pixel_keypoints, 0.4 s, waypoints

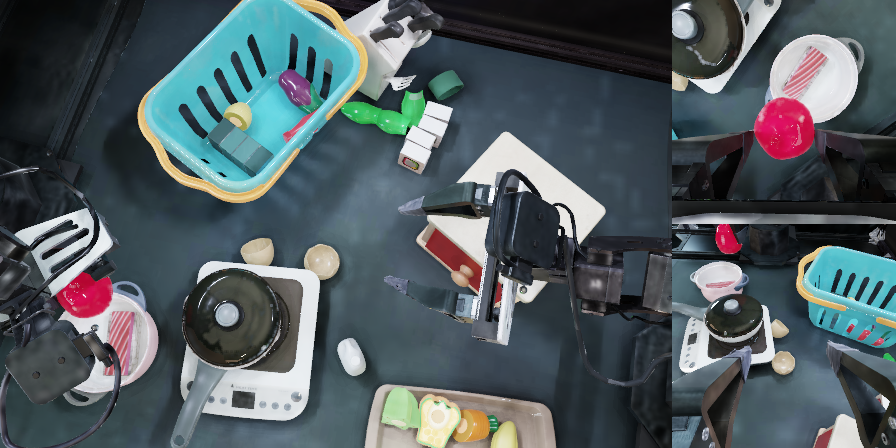R 64 20 519, -90 -11 43, 22 -95 23, 62. L -261 63 554, 2 28 96, -83 53 -14, 51. Camera 706, 0 -28 -96

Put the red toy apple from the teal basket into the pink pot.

R699557500559594500575471500 L170615537222649536250630525
